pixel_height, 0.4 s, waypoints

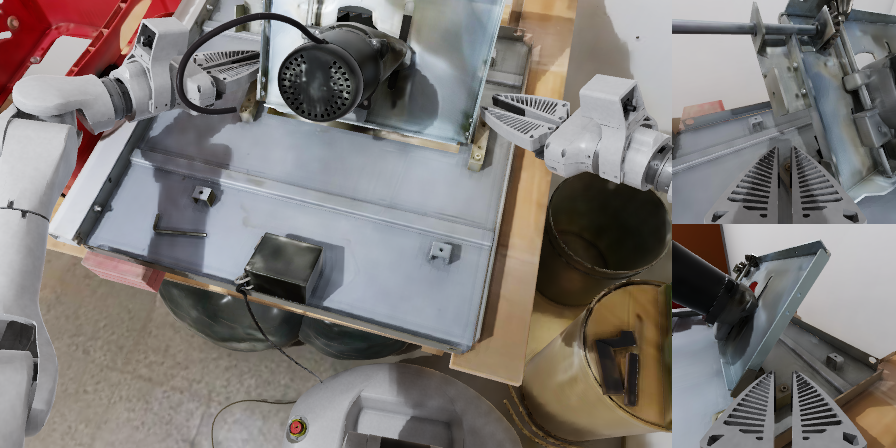R 182 637 492, -64 36 68, 73 1 69, 21. L -188 635 613, 64 45 62, 70 0 -72, 15. Camera 827, -8 90 44, 100 9 0

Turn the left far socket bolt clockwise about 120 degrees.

R495108190500500500501 L258066185500478500499
